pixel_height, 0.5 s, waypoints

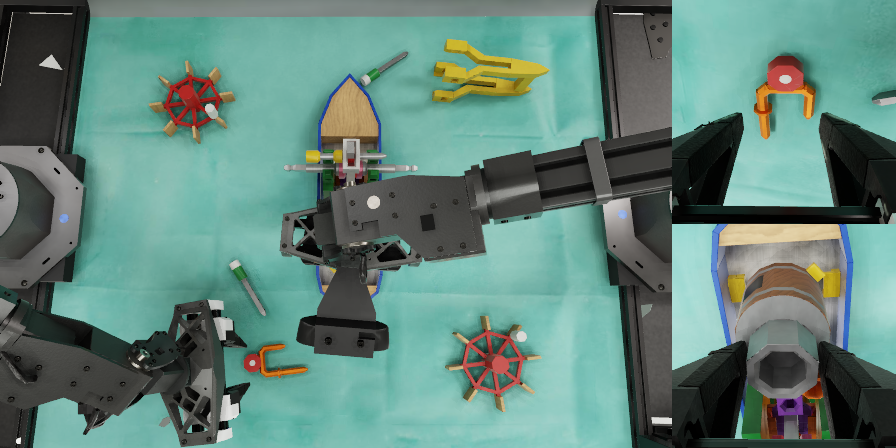R 15 586 81, 1 100 2, -100 1 8, 36. L -131 623 -67, 27 96 -5, -13 9 99, 43. Camera 687, -1 98 19, 100 1 0

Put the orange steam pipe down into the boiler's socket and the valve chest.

R351249093500499501486 L236366064500500500501
